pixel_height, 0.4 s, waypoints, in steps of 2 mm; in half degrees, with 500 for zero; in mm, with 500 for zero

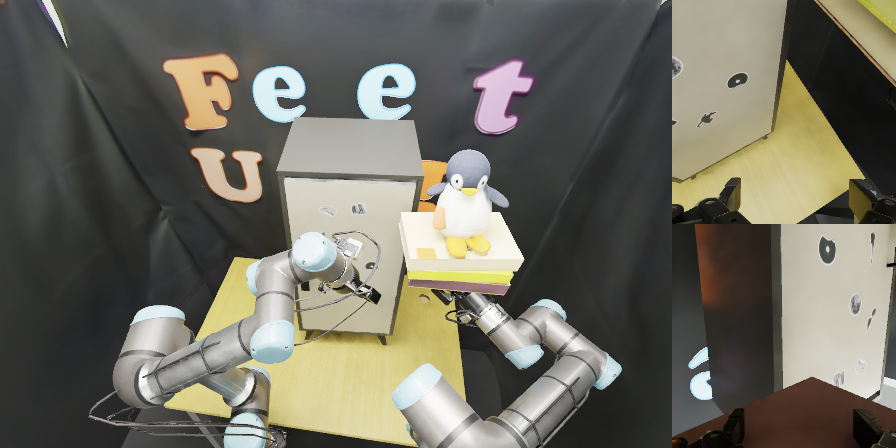R 286 762 657, -56 -21 80, -82 -1 -58, 88. L 59 776 566, 35 88 32, 80 -10 -60, 88. Camera 1500, 0 68 73, 100 1 0

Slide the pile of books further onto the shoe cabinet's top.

R425239416501500499500 L349276399508488500499
